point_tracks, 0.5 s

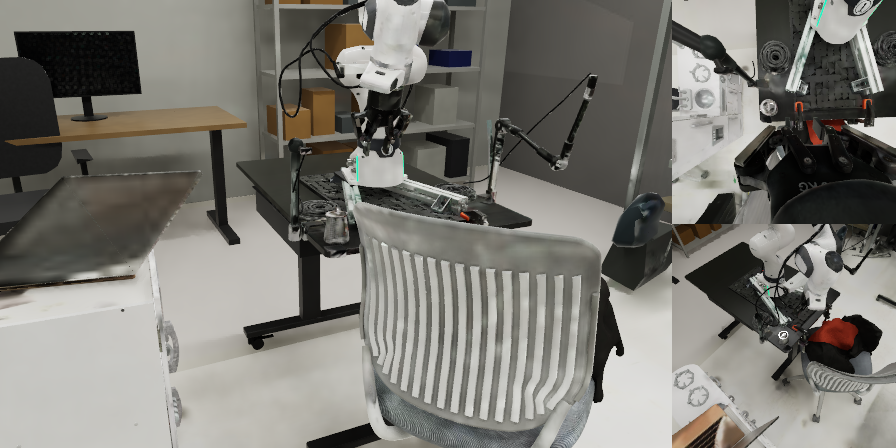R 92 -171 1269, -10 79 60, 94 -12 32, 44. Camera 639, 0 -94 -35
0: (384.3, 101.0, 1.197)
1: (363.3, 150.7, 1.259)
2: (388.9, 148.4, 1.280)

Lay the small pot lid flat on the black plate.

0: (355.1, 123.7, 1.215)
1: (335.4, 171.5, 1.276)
2: (360.9, 169.2, 1.297)
